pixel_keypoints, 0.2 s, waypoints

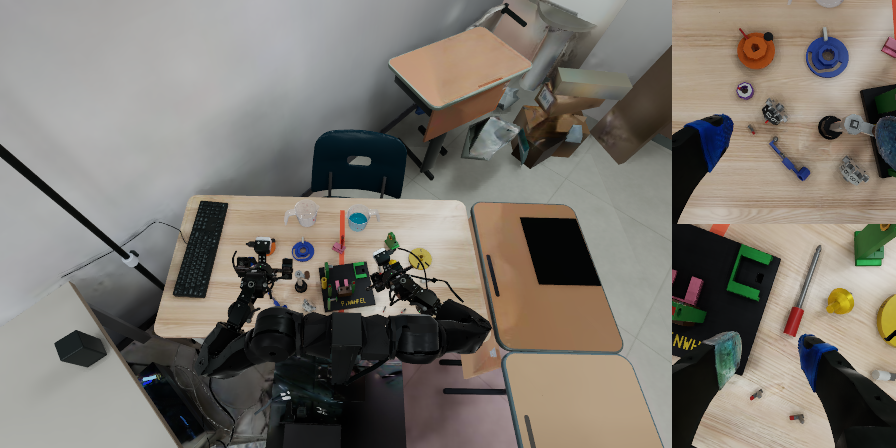R 153 164 1190, -19 -7 98, 89 -43 14, 37. L -207 114 1094, 2 -21 98, 100 4 -1, 92. Camera 1268, 2 -50 -87

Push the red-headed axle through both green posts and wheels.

R560588503540577504559568502 L426574500
